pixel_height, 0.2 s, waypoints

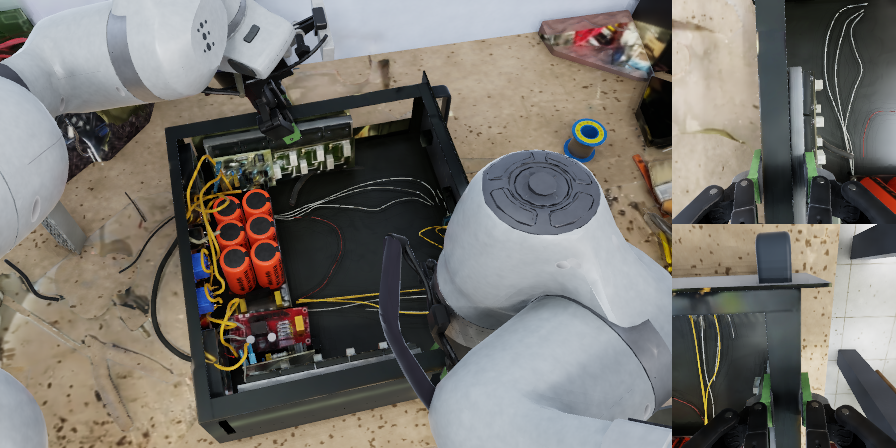R 122 658 198, 0 100 -1, 22 -1 -98, 25. L -63 661 526, 35 93 7, 21 0 -98, 37. Camera 771, 0 87 49, 100 0 0

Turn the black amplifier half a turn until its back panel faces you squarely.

R471344139505498500475 L281110140500498501463
